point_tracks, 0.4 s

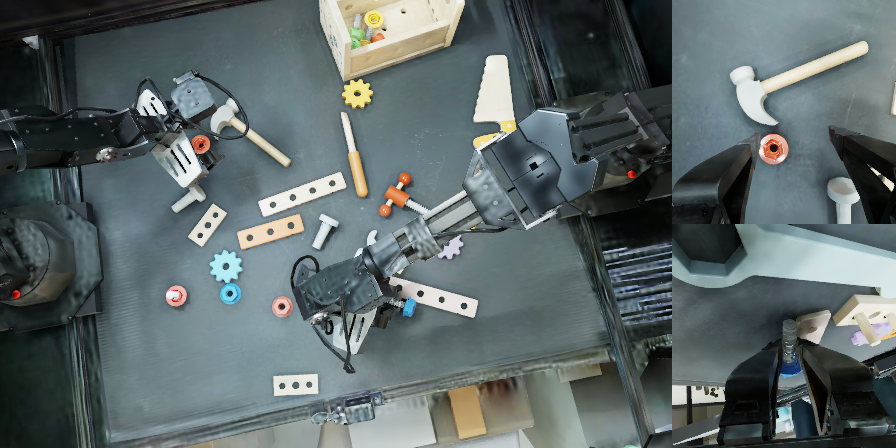R 94 126 832, 55 12 82, 27 -96 -4, 9. L -210 -135 847, 43 -13 89, 56 82 -14, 59. Camera 862, -1 -19 -98
0: (355.5, 301.9, 0.733)
1: (391.7, 310.5, 0.832)
2: (396.6, 293.2, 0.831)
10: (154.1, 141.2, 0.740)
11: (220.9, 161.2, 0.842)
12: (195.9, 122.9, 0.853)

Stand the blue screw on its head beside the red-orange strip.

0: (386.4, 315.9, 0.690)
1: (416.5, 311.9, 0.795)
2: (420.8, 300.0, 0.792)
10: (154.0, 141.1, 0.740)
11: (220.8, 161.0, 0.842)
12: (195.8, 122.8, 0.853)
